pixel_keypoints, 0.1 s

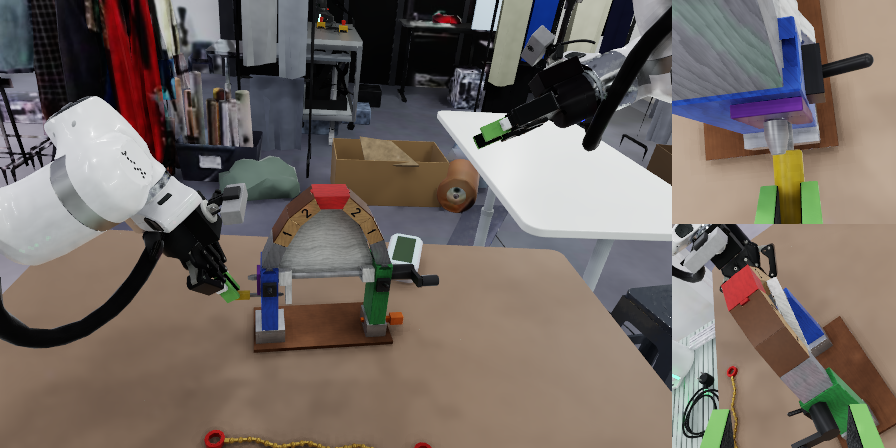R 234 -137 748, -92 39 10, 12 3 99, 60. L -173 107 767, 44 72 54, 12 55 -83, 14. Camera 593, 6 -87 -49

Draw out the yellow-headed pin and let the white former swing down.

R719324500652362503642378497 L340521497385605505387593490
